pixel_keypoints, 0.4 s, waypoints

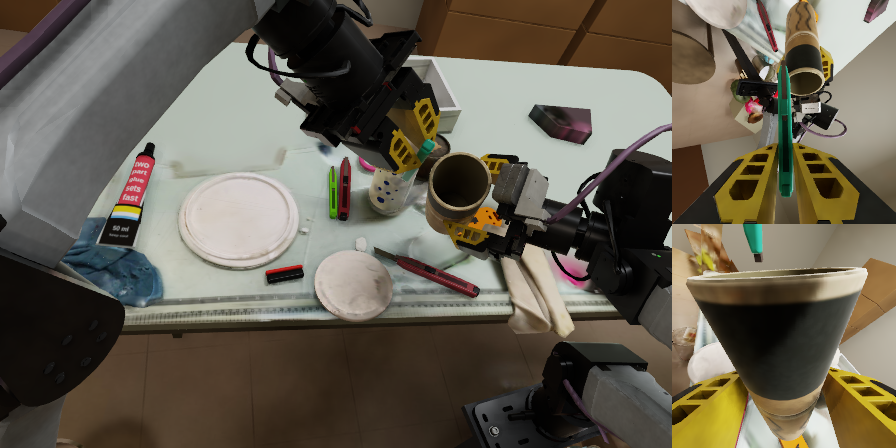R 158 -31 591, -87 -31 39, 37 -92 10, 66. L 70 -66 421, 64 53 55, 59 -80 9, 13. Camera 604, 14 -59 -80

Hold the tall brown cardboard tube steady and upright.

R723508499616485510630435499 L533213466643339432635369429
